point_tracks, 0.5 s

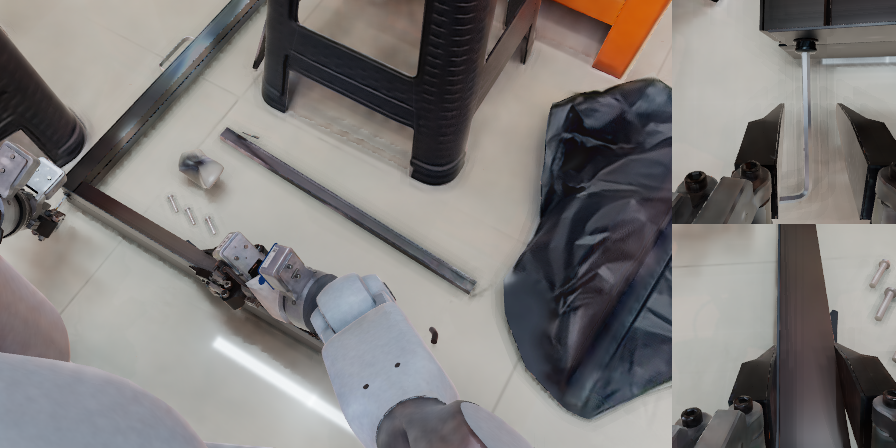R -196 54 984, -74 -18 65, 51 -77 38, 28. L -428 -18 1029, -3 -2 100, 83 56 3, 25. Camera 951, 0 -45 -89
0: (255.9, 280.2, 0.907)
1: (191.1, 274.2, 0.975)
2: (210.4, 248.3, 0.994)
10: (19.7, 211.9, 0.909)
11: (66.9, 220.2, 1.030)
12: (41.9, 203.5, 1.028)

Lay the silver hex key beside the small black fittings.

0: (256.0, 280.2, 0.907)
1: (196.8, 266.5, 0.981)
2: (204.9, 255.7, 0.988)
10: (-6.9, 199.3, 0.914)
11: (63.5, 218.2, 1.022)
12: (41.7, 205.3, 1.036)
